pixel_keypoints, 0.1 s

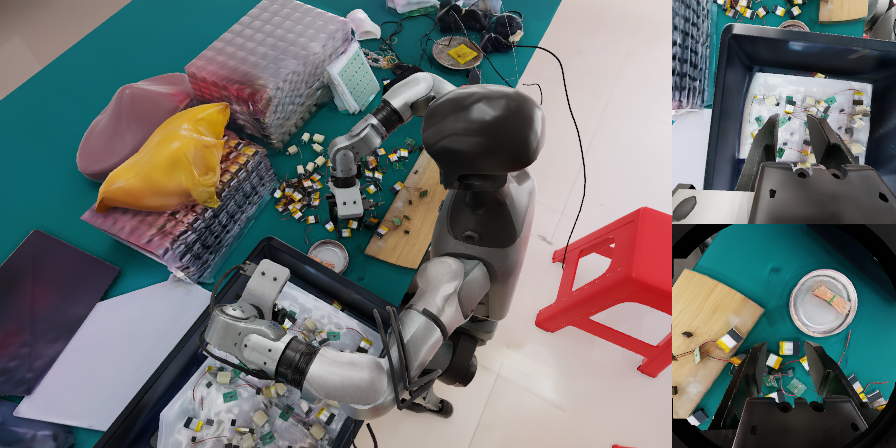R 26 5 954, 7 85 53, -99 11 -3, 42. L -105 149 746, 23 5 97, 90 38 -23, 30. Camera 867, 0 -51 -86

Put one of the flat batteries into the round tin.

R507426499524497500494500500 L410646500453639499426618501
